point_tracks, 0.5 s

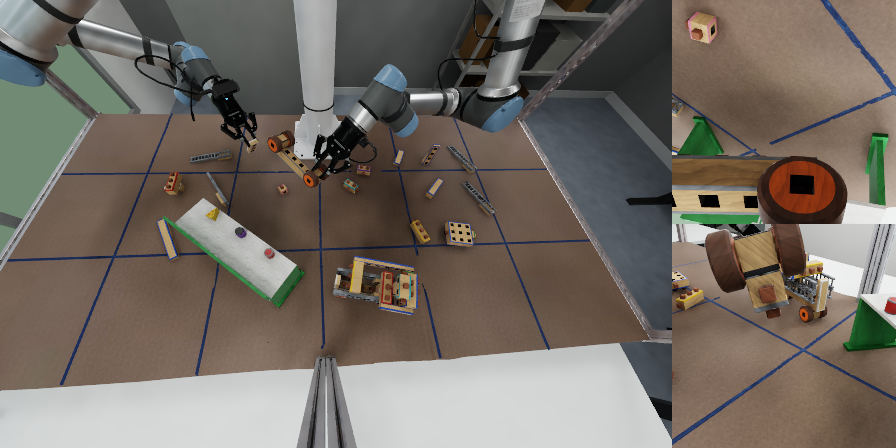R -317 -310 772, 51 82 27, -72 58 -39, 31. L -53 -164 642, -64 66 40, 71 70 -3, 31. Camera 809, 5 -42 -91
0: (231.3, 111.2, 0.740)
1: (257.9, 139.0, 0.782)
2: (245.9, 144.8, 0.762)
10: (344.1, 140.5, 0.594)
11: (324.8, 177.5, 0.642)
12: (313.3, 166.2, 0.643)

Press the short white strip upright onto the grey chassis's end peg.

0: (230.2, 111.4, 0.717)
1: (255.6, 139.2, 0.742)
2: (251.0, 141.5, 0.732)
10: (340.3, 139.7, 0.589)
11: (318.1, 173.7, 0.639)
12: (313.3, 169.2, 0.638)
